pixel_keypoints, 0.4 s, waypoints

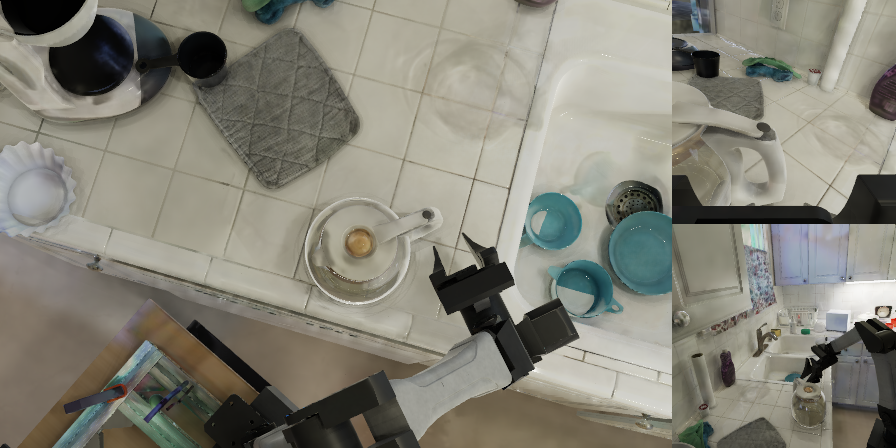R 163 33 1178, -35 -84 42, 90 -42 -8, 42. Camera 1252, 0 -18 -98

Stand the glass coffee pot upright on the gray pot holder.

R631602521580506520616481520
